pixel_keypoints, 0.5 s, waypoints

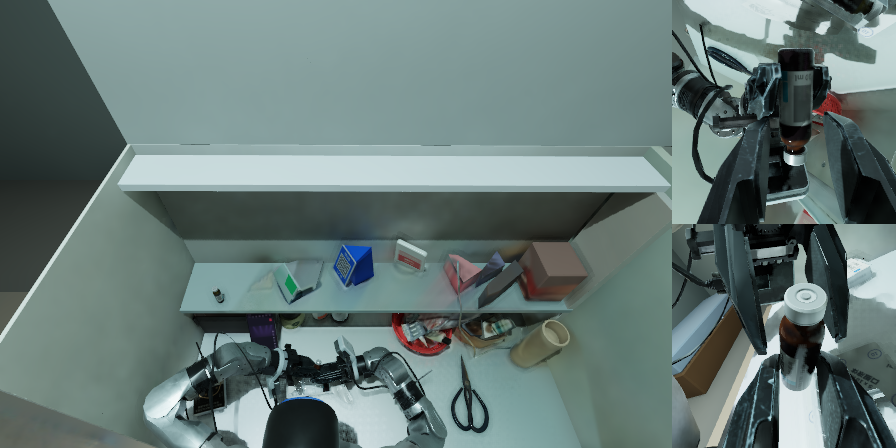R -54 386 850, -98 18 -8, -14 -33 93, 17. L -54 361 839, 81 33 48, -35 -38 86, 27. Camera 990, 1 -65 -76

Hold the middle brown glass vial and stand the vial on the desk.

R525711497480731510479721494 L429702484469701492475726485
